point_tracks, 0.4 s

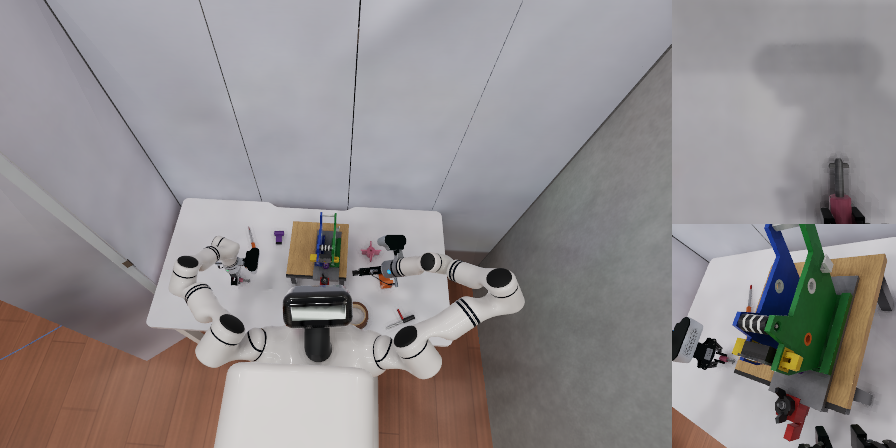R 80 171 1295, -63 18 76, 77 2 63, 22. L -405 229 1526, -8 47 88, -2 88 -47, 15. Camera 1465, 0 -48 -88
0: (383.5, 269.7, 1.204)
1: (354.3, 273.1, 1.281)
2: (363.1, 272.3, 1.308)
10: (233.1, 268.8, 1.421)
11: (237.3, 283.5, 1.518)
12: (238.6, 275.4, 1.535)

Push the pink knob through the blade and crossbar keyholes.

0: (383.5, 269.7, 1.204)
1: (354.4, 273.1, 1.282)
2: (363.1, 272.3, 1.308)
10: (231.6, 265.0, 1.385)
11: (236.4, 278.7, 1.485)
12: (236.9, 274.0, 1.495)
